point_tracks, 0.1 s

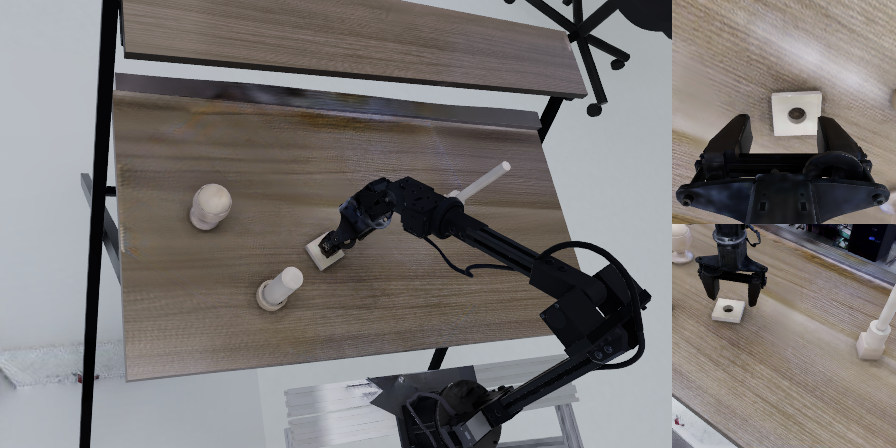R 11 22 872, -41 36 84, -74 41 -54, 51. Camera 779, 41 -37 -83
0: (383.7, 207.3, 0.771)
1: (361.5, 229.1, 0.891)
2: (325.2, 249.9, 0.853)

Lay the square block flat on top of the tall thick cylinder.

0: (369.6, 213.9, 0.779)
1: (349.5, 234.2, 0.899)
2: (313.9, 257.2, 0.860)
